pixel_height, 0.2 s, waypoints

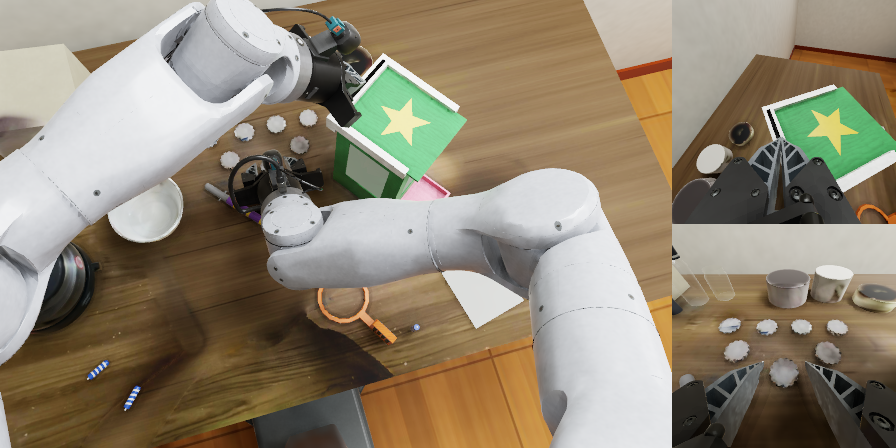R -77 846 351, -20 64 74, 96 0 26, 46. L 54 644 383, 58 74 35, 51 1 -86, 0. Camera 870, 4 96 28, 100 -4 0

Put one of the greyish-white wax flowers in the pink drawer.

R271166018500499500499 L356088222499500501500
